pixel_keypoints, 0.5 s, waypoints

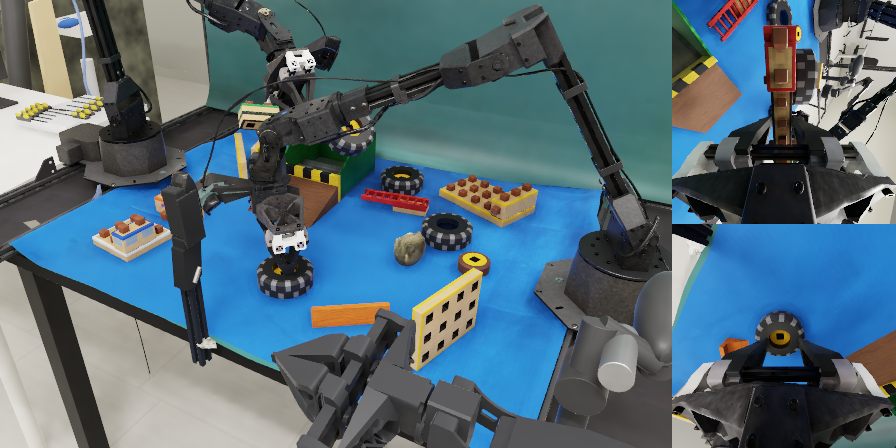R -82 54 896, 0 86 51, -28 -49 83, 48. L -53 -175 996, 39 89 -24, 33 -38 -87, 31. Camera 546, 0 -86 -51

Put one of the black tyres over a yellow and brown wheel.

R442430506450550508443518504 L444263500471343514467353487
